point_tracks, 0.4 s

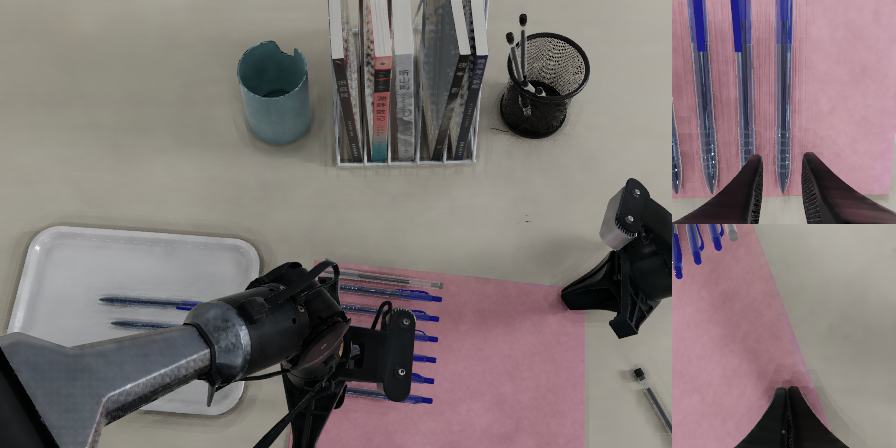R 257 76 876, -68 34 65, 42 -55 72, 0. L -11 159 827, 8 40 91, -13 91 -39, 22. Camera 853, -2 -40 -92
0: (683.7, 260.6, 0.798)
1: (574.6, 300.8, 0.869)
2: (578.4, 289.3, 0.884)
10: (311.8, 349.7, 0.717)
11: (322.0, 401.7, 0.818)
12: (327.7, 361.1, 0.835)

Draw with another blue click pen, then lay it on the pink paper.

0: (683.5, 262.2, 0.800)
1: (576.1, 303.1, 0.873)
2: (580.2, 291.5, 0.887)
10: (252.4, 310.1, 0.702)
11: (265.0, 374.7, 0.800)
12: (274.0, 322.8, 0.822)
